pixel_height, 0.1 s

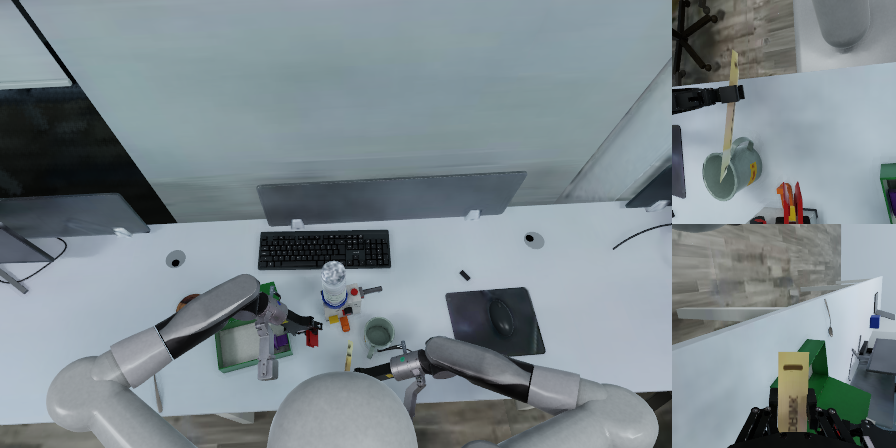R 4 1105 168, -86 49 -14, -50 -86 7, 26. L -93 1087 294, 50 86 -7, -86 50 -4, 16. Camera 1252, -2 87 50, 100 2 0

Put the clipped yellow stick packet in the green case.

R340388151500495501475 L311331165500500500484
